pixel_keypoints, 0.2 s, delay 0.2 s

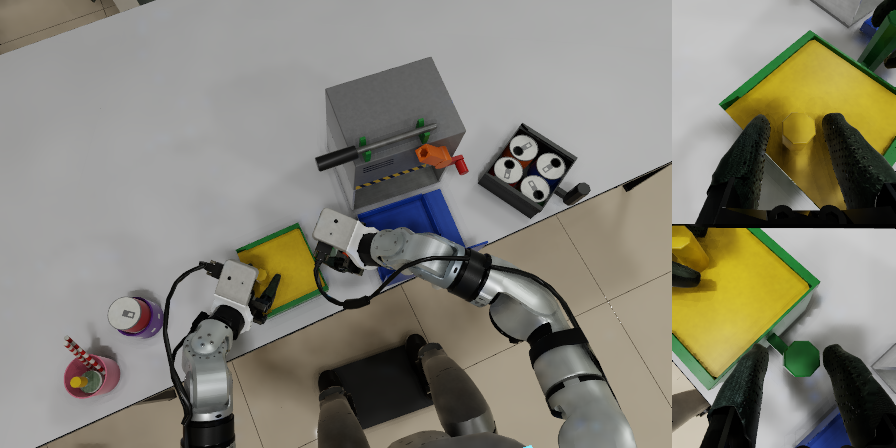R -10 37 820, -60 0 80, 35 -90 27, 40. L -122 86 807, 28 -50 82, 93 34 -11, 37. Camera 869, 0 -29 -96

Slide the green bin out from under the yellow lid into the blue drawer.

R542537501492541507497525494 L394650500432580503422574498
